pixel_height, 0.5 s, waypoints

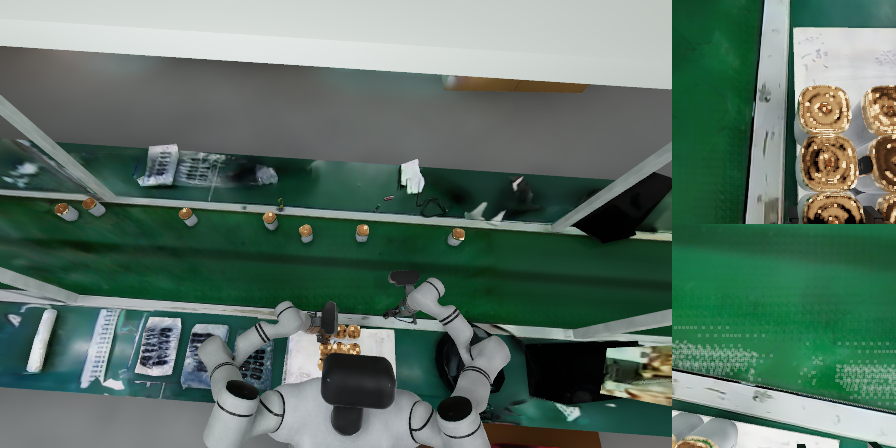R 234 1259 214, -13 99 -3, 98 13 13, 54. L -7 1307 166, 34 94 -1, -3 0 -100, 58. Camera 1385, 2 91 41, 100 -2 0

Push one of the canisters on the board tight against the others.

R356314102487514525498 L312327129500500502499
